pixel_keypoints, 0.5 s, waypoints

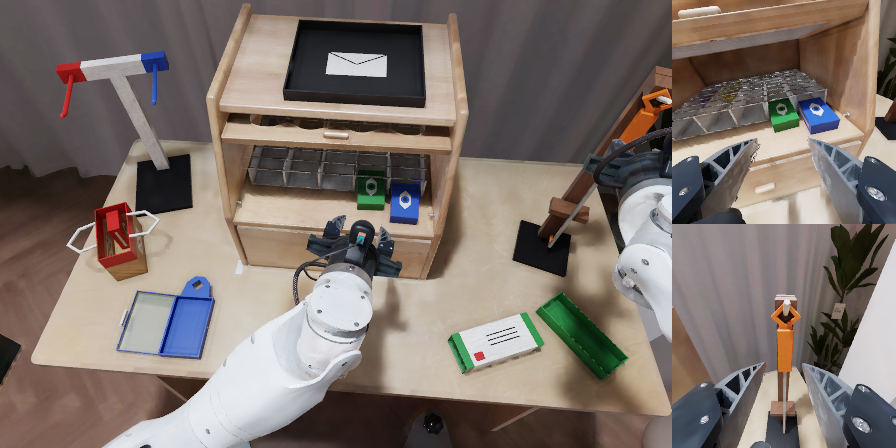R 435 -109 618, 36 -56 74, 93 31 -21, 46. L 43 7 730, 20 -50 84, 95 30 -5, 62. Camera 821, 0 -56 -83

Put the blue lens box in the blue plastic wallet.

R813450500772379501824398500 L572561499593505504543498505
